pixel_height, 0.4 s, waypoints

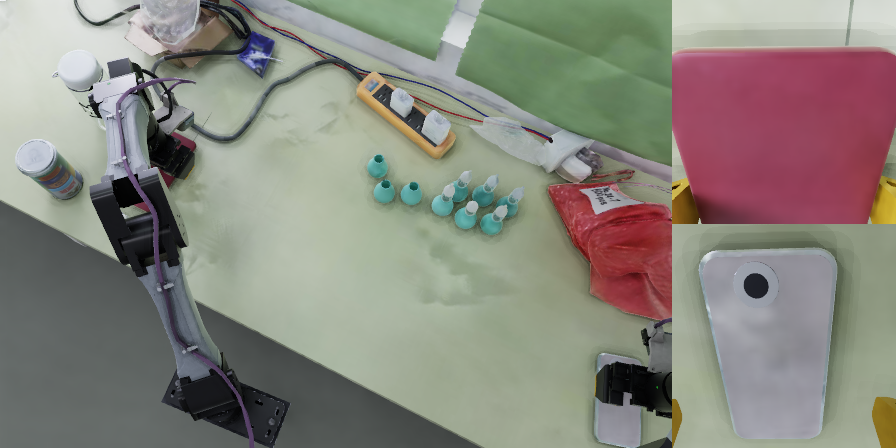R 493 990 46, -1 100 0, 98 1 -20, 92. L -340 1037 490, 0 100 0, 89 0 -46, 78. Camera 1049, 0 94 33, 100 0 0

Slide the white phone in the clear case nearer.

R629393032499500501501 L164167007496499498515
